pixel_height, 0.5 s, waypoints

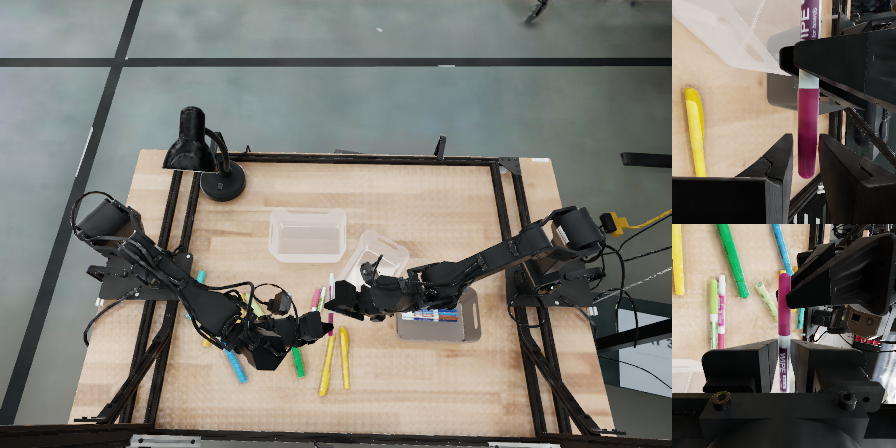R -5 874 220, -86 51 3, -51 -86 0, 9. L -16 870 174, 84 50 21, 51 -86 -2, 12. Camera 1023, 0 90 43, 100 -1 0

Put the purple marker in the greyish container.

R355307150520486482491 L310331149500504522501
